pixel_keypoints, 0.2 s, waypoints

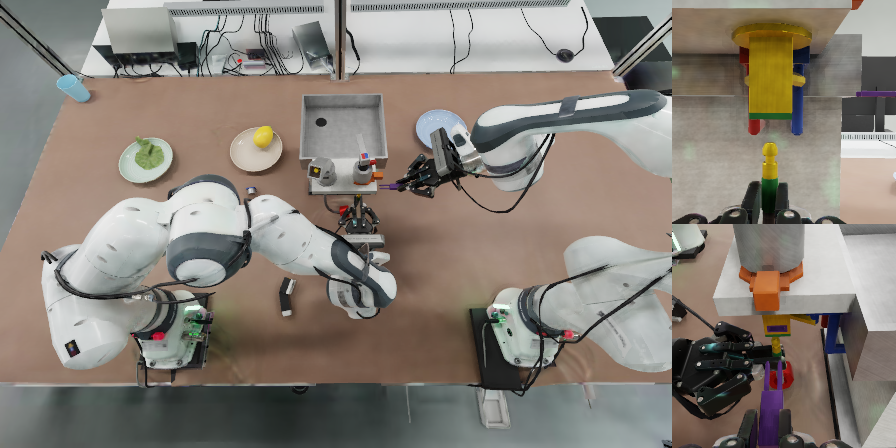R 191 -113 817, -74 27 61, -4 -93 36, 15. L 71 -76 891, -2 -96 26, 100 -3 -1, 10. Camera 937, -1 -35 -94

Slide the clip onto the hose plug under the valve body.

R605418500566446504565437497 L524518491526462493520462493
